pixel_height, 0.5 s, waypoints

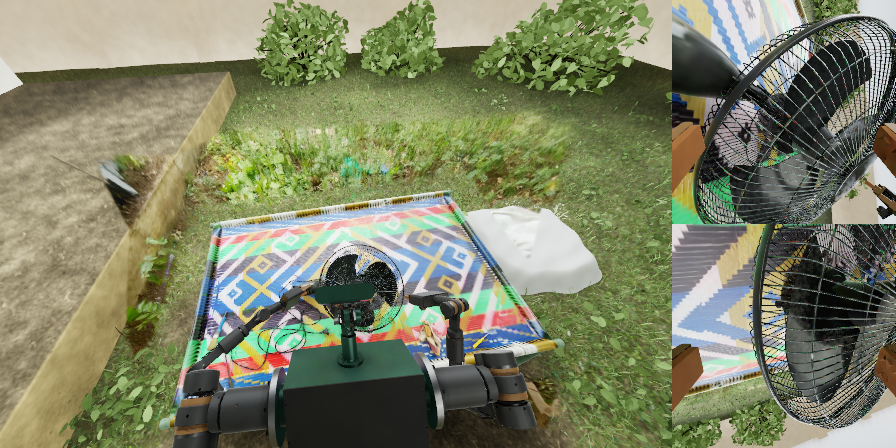R 337 1133 574, -41 75 52, -91 -30 -29, 71. L -194 1233 667, 71 29 64, 35 -94 3, 72. Camera 1442, -2 73 68, 100 3 0

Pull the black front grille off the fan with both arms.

R401290292506492502501 L315289191495502492500
